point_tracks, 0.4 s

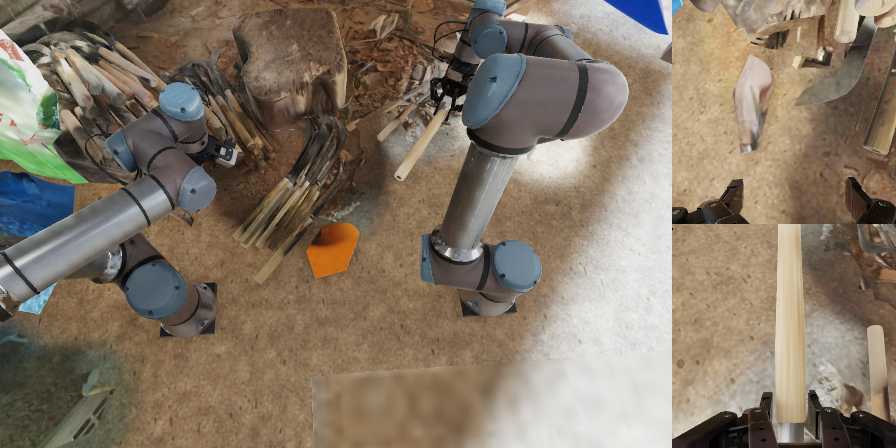R 320 -332 1192, -19 67 71, -84 -49 24, 34. L -356 -125 1038, -19 36 91, 59 -70 40, 87. Camera 1077, -1 -40 -92
0: (458.7, 76.4, 1.107)
1: (450.2, 117.6, 1.186)
2: (434.2, 110.1, 1.199)
10: (193.9, 152.0, 0.929)
11: (214.7, 163.2, 1.059)
12: (185.1, 189.8, 1.017)

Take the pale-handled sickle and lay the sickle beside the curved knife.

0: (463.8, 93.7, 1.169)
1: (450.5, 129.4, 1.253)
2: (444.7, 126.7, 1.257)
10: (154.2, 173.5, 0.971)
11: (180.5, 179.3, 1.102)
12: (147.1, 202.9, 1.066)
